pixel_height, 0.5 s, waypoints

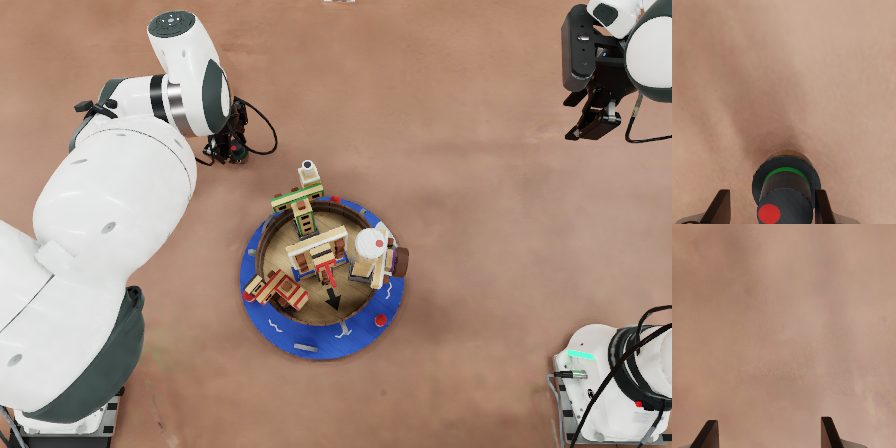R 401 577 386, 0 100 0, 16 0 99, 65. L -231 788 449, 2 100 -2, 38 1 92, 54. Camera 849, 0 95 32, 100 0 0

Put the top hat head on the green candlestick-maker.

R572120272500500500501 L236148054502499503501
